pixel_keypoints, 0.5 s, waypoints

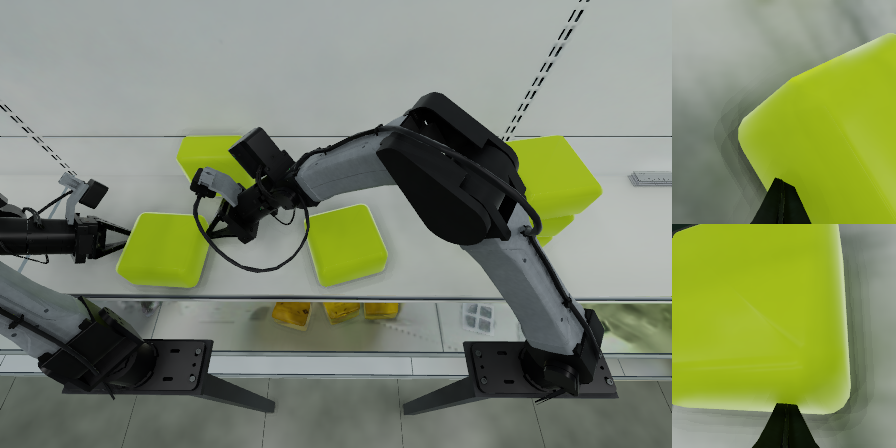R -230 16 614, -82 47 33, -6 -63 77, 0. L -375 25 610, 71 4 71, 69 21 -70, 0. Camera 565, -1 -53 -85

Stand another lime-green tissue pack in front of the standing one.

R415459462364514463368503464 L221518481309520475306516477
